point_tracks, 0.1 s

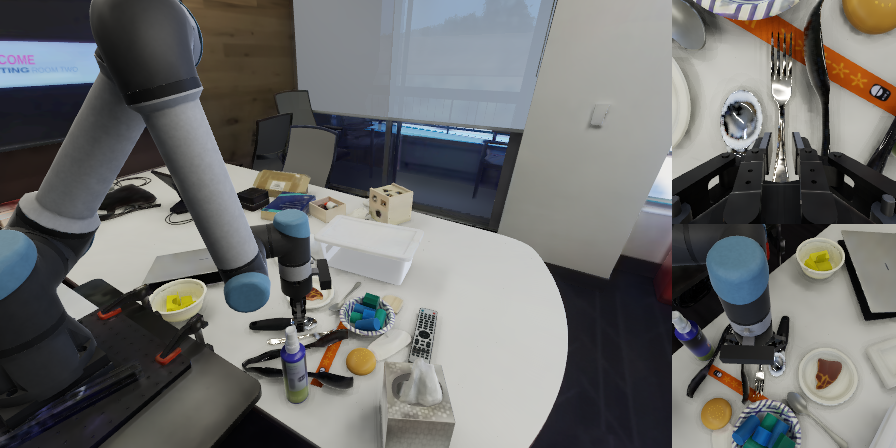R -92 250 822, 1 89 45, 15 45 -88, 19. Camera 658, -1 -89 -46
0: (296.8, 284.3, 0.767)
1: (299.4, 316.9, 0.839)
2: (300.2, 327.9, 0.805)

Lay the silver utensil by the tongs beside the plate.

0: (297.5, 289.2, 0.773)
1: (299.9, 321.2, 0.844)
2: (300.8, 332.3, 0.810)
